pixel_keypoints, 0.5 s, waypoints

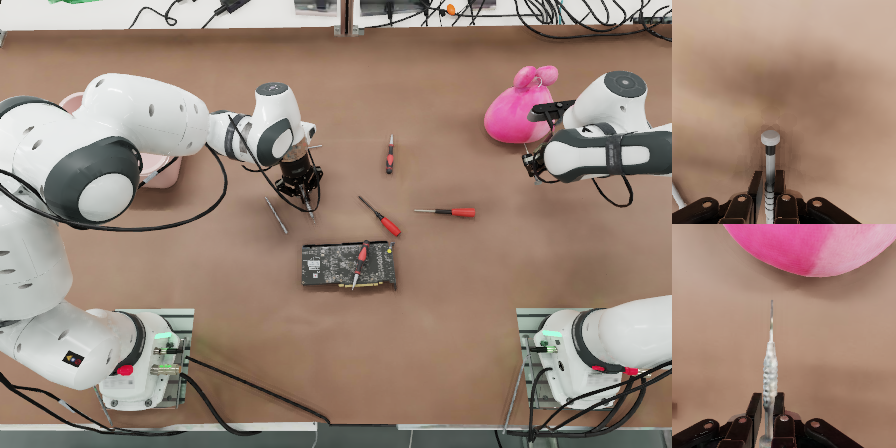R 518 -136 1035, 2 32 95, 99 -14 3, 11. L -85 -74 1112, 13 61 78, 93 -35 11, 10. Camera 1051, -1 -32 -95

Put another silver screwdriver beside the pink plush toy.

R736398570708428563716429562 L461414500473459499467462501
